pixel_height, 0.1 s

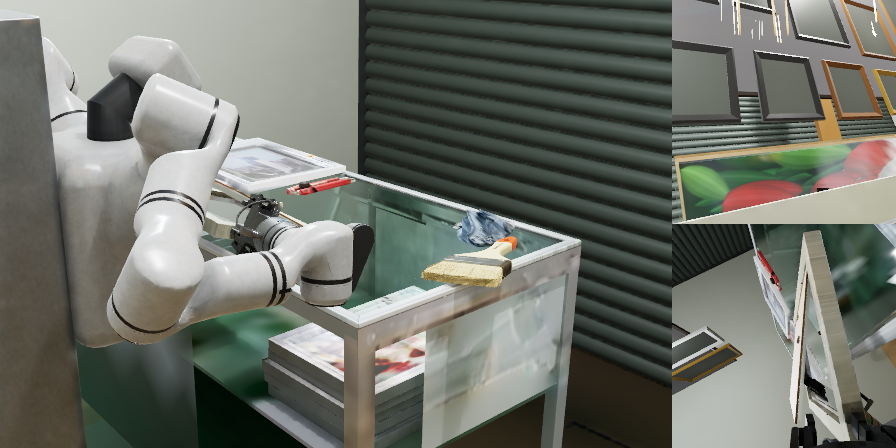R -134 385 1159, -38 12 92, -37 89 -27, 39. L -221 401 1366, 90 -37 21, 29 16 -94, 0. Camera 494, 0 32 95, 100 0 0

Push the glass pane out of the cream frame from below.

R248212117498499503498 L206190093500500500500
